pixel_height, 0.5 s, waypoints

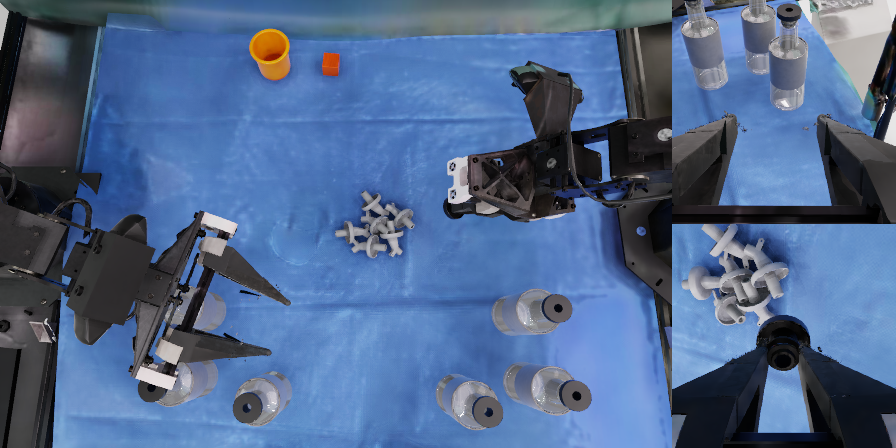R 138 567 163, -47 88 5, 88 48 0, 13. L -80 452 15, 90 31 -31, -33 0 -95, 42. Camera 680, -3 97 24, 100 4 0

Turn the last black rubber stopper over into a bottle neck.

R428193190502497571487 L309223254485474436501
